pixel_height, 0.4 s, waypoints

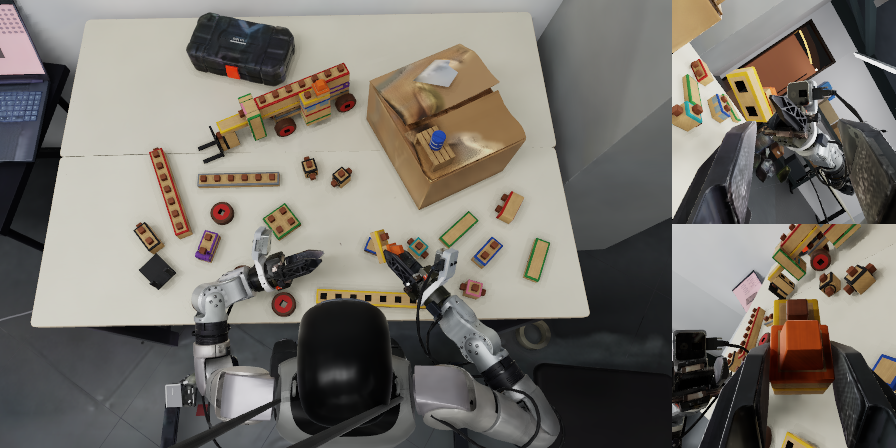R 100 889 240, -64 11 76, 56 74 37, 31. L -46 868 225, 93 -25 27, -7 -84 -54, 46. Camera 1034, -1 95 32, 100 1 0

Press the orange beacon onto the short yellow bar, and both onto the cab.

R433248146490540464469 L317258169501501500501
